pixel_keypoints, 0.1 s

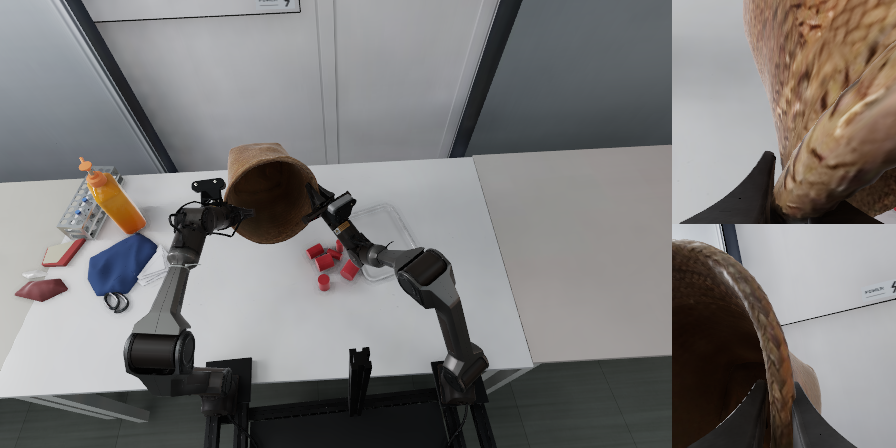R -64 -102 1015, -59 -80 12, 72 -45 53, 12. L -277 -25 976, 4 -9 100, 99 -11 -5, 13. Camera 1057, -3 -56 -83

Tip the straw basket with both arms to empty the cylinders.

R498493486469447504474443497 L374492493395486495386489494
